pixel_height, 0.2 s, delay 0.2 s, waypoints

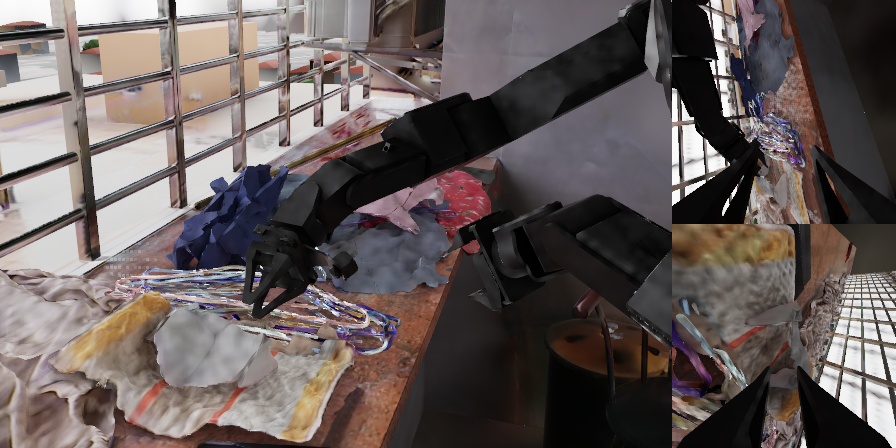R -106 399 847, -45 54 -71, -28 -84 -46, 30. L 171 357 858, -43 53 73, 42 83 -36, 62. Camera 492, 0 32 95, 100 0 0

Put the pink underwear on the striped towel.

R291251139499510502502 L467271135501500500499
